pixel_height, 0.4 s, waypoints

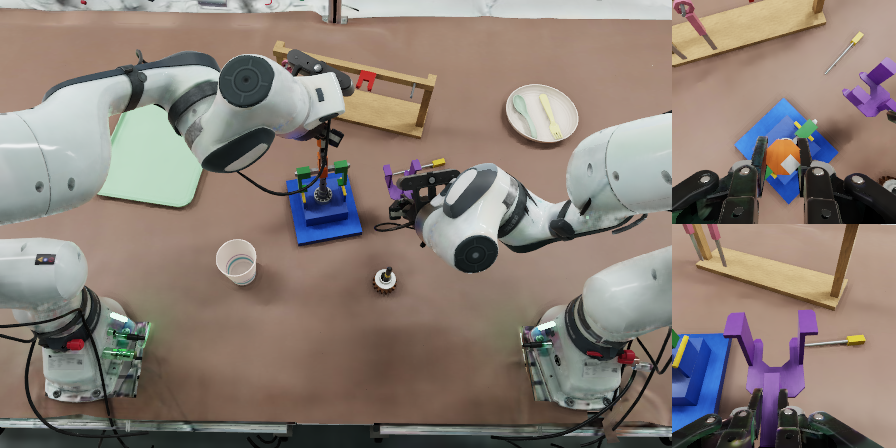R 180 953 527, -15 72 68, 98 0 22, 14. L -14 776 577, 25 87 43, 85 2 -53, 22. Camera 1100, 2 90 44, 100 -2 0

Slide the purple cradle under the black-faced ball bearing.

R409200147500500500486 L322136314500500499478
